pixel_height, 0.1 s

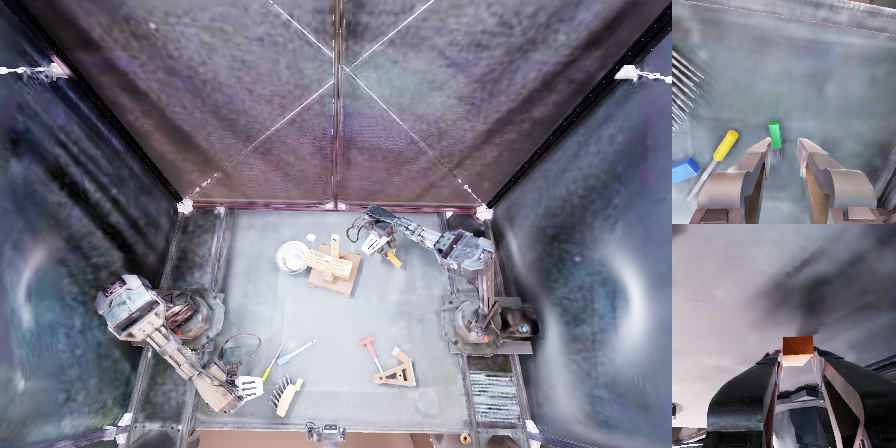R 207 1080 389, 38 88 -27, 71 -8 70, 19. L -265 1089 -34, -5 99 13, -99 -3 -13, 20. Camera 1142, 1 91 42, 100 -1 0

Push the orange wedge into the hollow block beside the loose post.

R387262072512509506487 L240391059488511500501
